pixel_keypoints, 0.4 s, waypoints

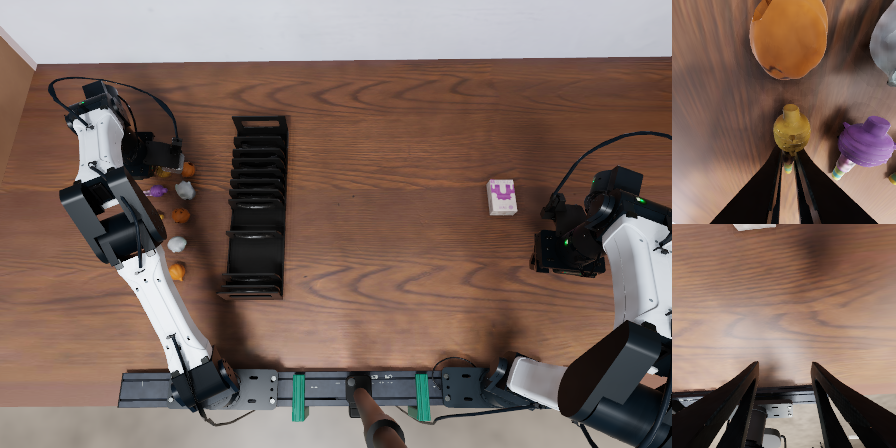R 392 75 795, 1 34 94, 99 10 -4, 50. L -423 -123 985, -2 28 96, 1 96 -28, 12. Camera 899, -1 -34 -94

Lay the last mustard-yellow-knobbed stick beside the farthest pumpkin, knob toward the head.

R745532500690557500731563500 L293382494314433492316403497
